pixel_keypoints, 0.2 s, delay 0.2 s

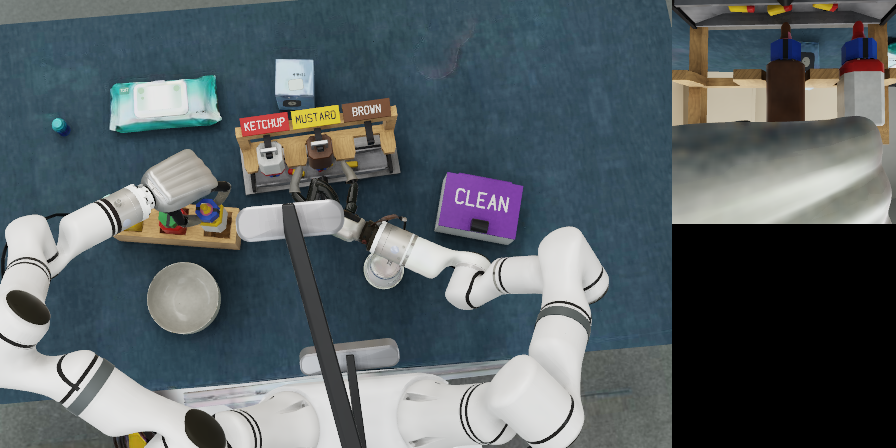R -22 -95 1445, -10 -81 58, -99 11 -2, 66, tips -21 85 131, -32 144 146, -32 81 87, -42 81 67, -56 83 54. L -216 -23 1394, 28 48 83, 76 -64 12, 35, tips -3 93 122, 13 128 146, 18 80 84, 35 78 77, 50 82 63. Camera 1569, 0 -19 -98

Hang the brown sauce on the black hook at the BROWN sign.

R492476516508391515463398515t500500500i500500500 L344432529379480525370491528t500499501i500500500
